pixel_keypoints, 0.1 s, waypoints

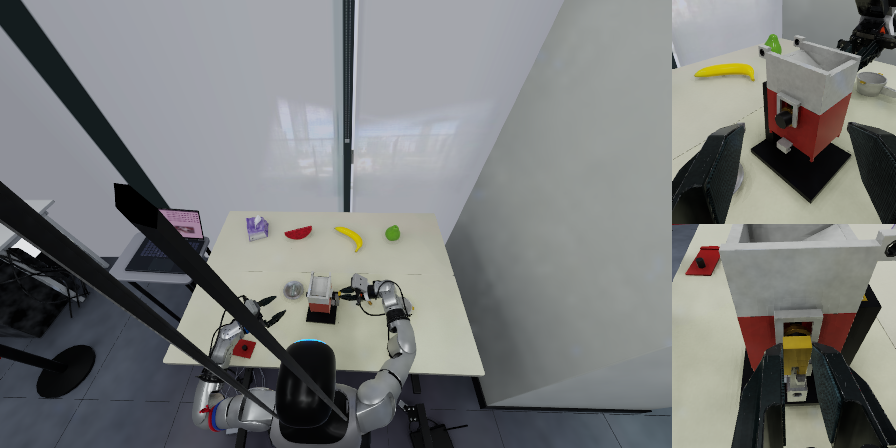R 21 256 925, -92 17 34, 10 -75 66, 16. L -195 274 857, 78 -40 48, 62 56 -54, 60. Camera 1005, -3 -67 -74

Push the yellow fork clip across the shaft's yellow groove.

R537599504505607509506600498 L409651500450635498437606504
